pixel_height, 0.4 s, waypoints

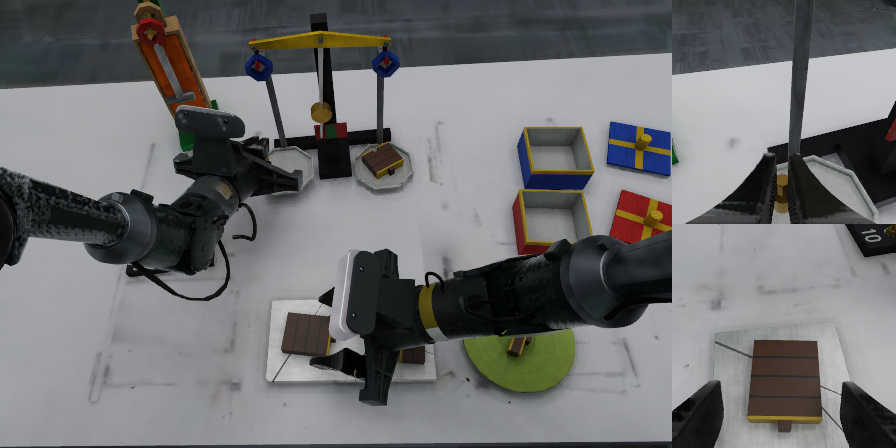R -42 521 179, -78 62 10, 13 0 99, 66. L -138 486 425, 23 40 89, 97 -2 -24, 7. Camera 569, -6 85 52, 100 7 0

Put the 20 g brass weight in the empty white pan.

R331330049500500500501 L273140078499510501493
